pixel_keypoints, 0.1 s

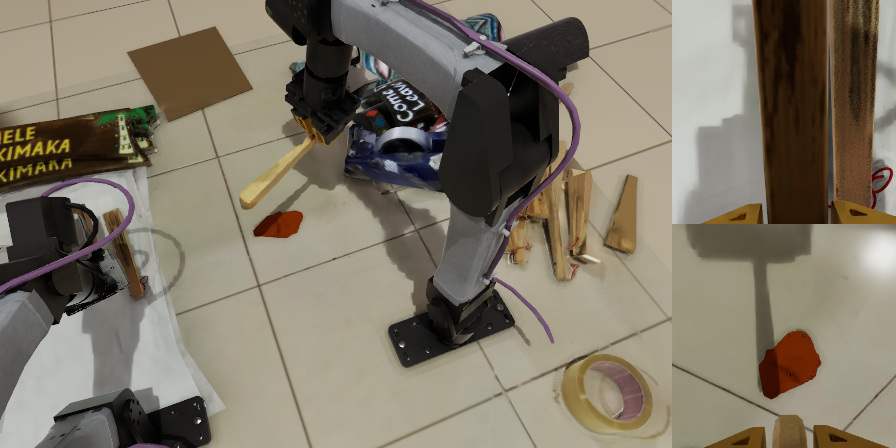R -27 -142 671, -12 45 88, 76 61 -21, 12. L -368 87 670, -25 10 96, 86 -43 27, 20. Camera 697, -1 -50 -86

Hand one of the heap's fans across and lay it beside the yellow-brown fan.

R490277500478358498488370502 L222622461264605466251612475
